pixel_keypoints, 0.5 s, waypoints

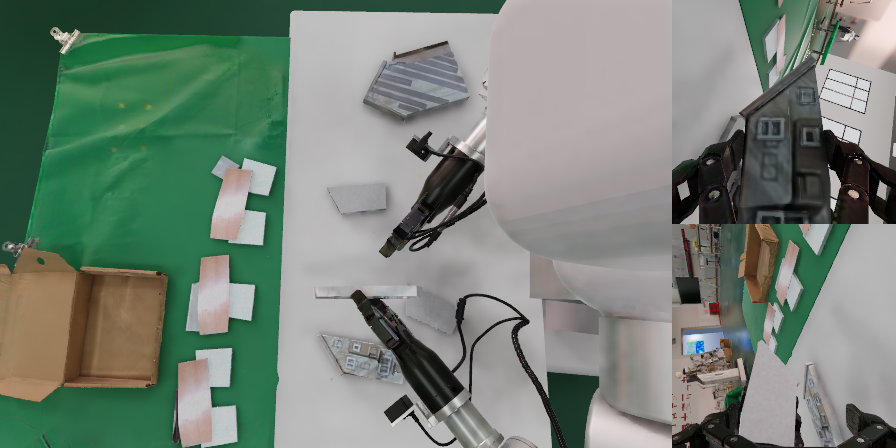R 101 60 834, -59 77 25, 33 -5 94, 105. L 55 138 825, -59 -70 40, -40 -18 -90, 72. Camera 990, 0 -18 -98

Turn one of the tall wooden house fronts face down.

R581506490531581470552583475 L563665507516588511530590494
